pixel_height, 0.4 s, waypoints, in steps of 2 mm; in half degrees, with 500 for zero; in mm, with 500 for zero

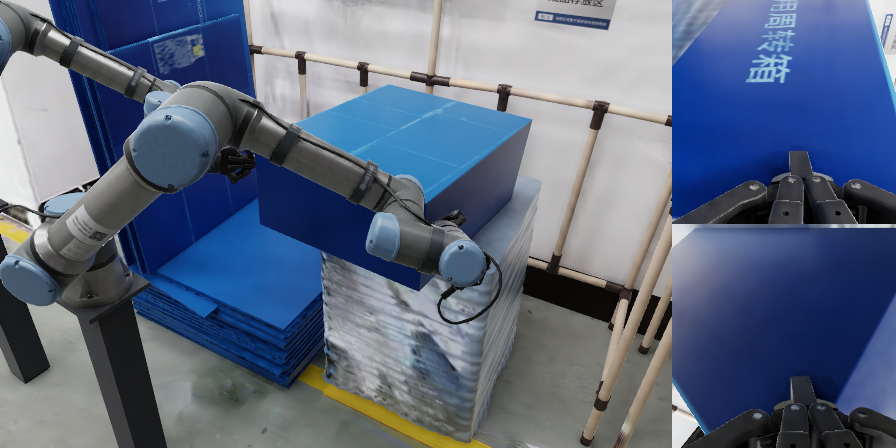R 217 647 1009, 2 37 93, -75 62 -23, 0. L -187 660 1340, 94 20 28, 19 -98 5, 0. Camera 1463, 1 54 84, 100 -1 0

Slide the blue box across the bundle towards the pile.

R421231407500500502501 L261160403499504500500
